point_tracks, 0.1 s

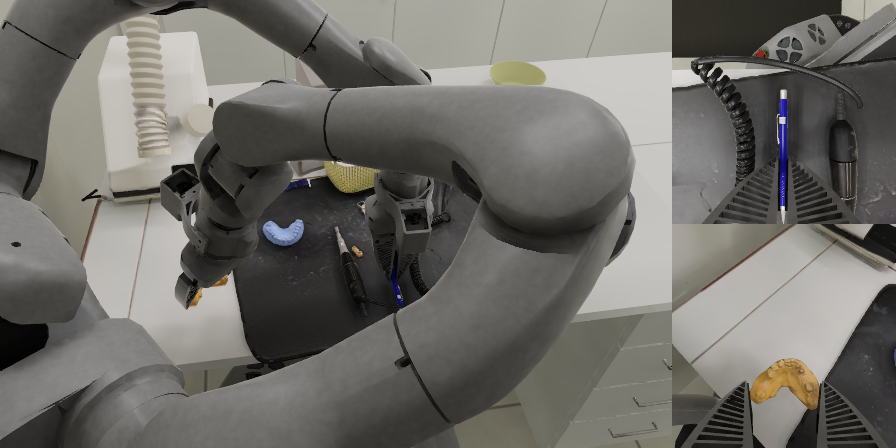R -200 92 835, -31 45 83, 63 -56 54, 72. L 97 81 935, 0 70 71, -99 10 -10, 6. Camera 756, 0 -71 -71
0: (214.9, 252.0, 0.735)
1: (181.2, 303.5, 0.810)
2: (227.1, 266.3, 0.860)
10: (398.6, 222.1, 0.850)
11: (385.2, 272.5, 0.934)
12: (400.2, 270.9, 0.936)

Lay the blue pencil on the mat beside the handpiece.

0: (179.6, 256.6, 0.740)
1: (152.5, 311.4, 0.812)
2: (192.8, 274.5, 0.861)
10: (397.5, 228.2, 0.862)
11: (385.7, 276.5, 0.948)
12: (397.0, 275.3, 0.950)
